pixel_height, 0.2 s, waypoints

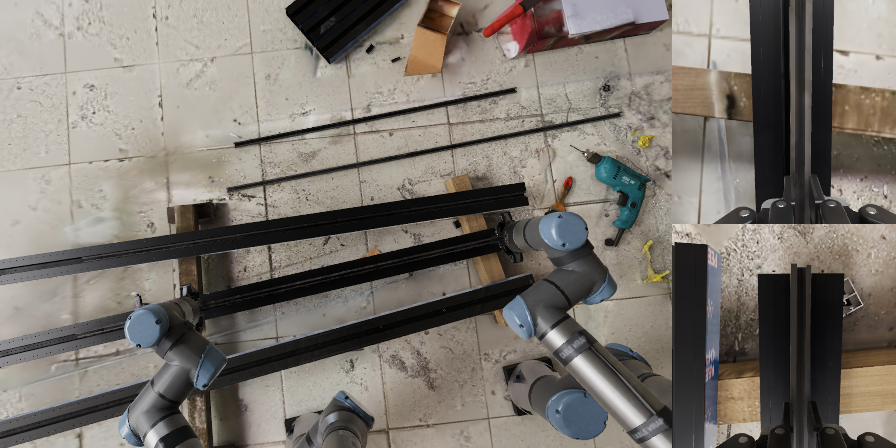R 439 1063 57, -2 100 0, 22 0 -97, 14. L -356 1042 -123, -2 100 0, -22 -1 97, 14. Camera 1198, 0 100 9, 100 0 0

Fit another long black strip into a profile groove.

R497240133500500500486 L201308150500500500486
